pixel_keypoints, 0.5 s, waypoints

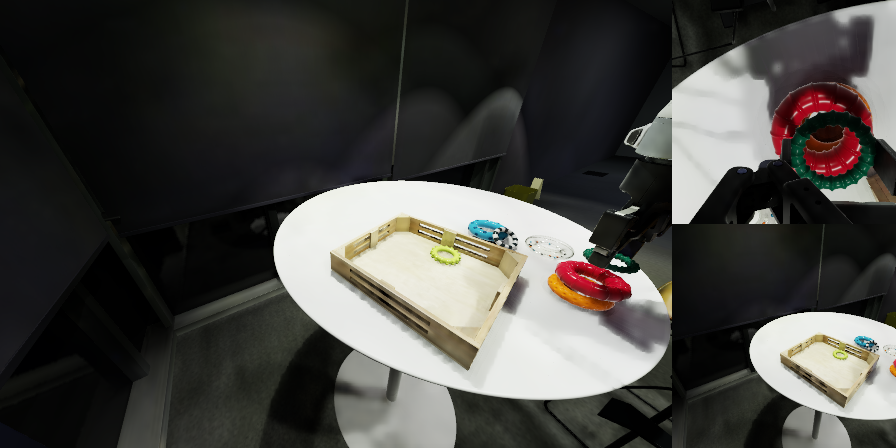R 470 58 362, 4 87 49, -96 16 -22, 63. Camera 333, -4 -88 -48

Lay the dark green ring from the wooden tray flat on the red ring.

R818472522779563506762570530
